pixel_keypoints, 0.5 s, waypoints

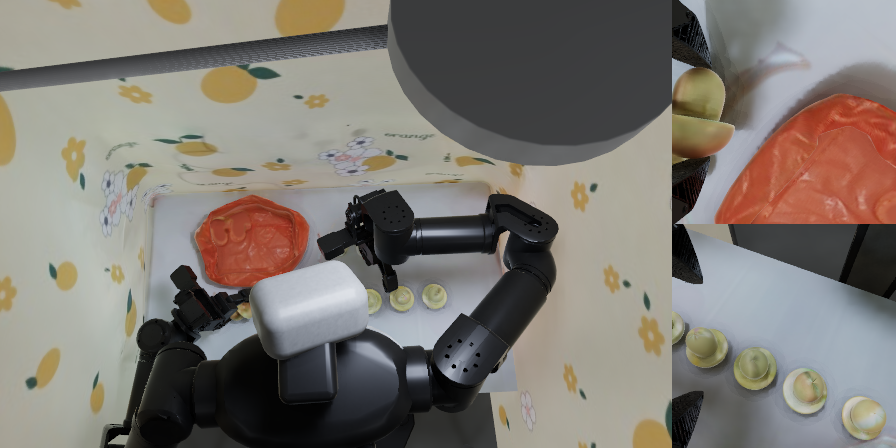R 106 139 1211, 12 68 72, -42 -62 66, 92. L -258 232 1345, 25 12 96, 74 -67 -10, 77. Camera 1377, -1 -30 -95

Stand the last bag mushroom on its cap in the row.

R539537500553606502533562498 L387629506421607506393648505
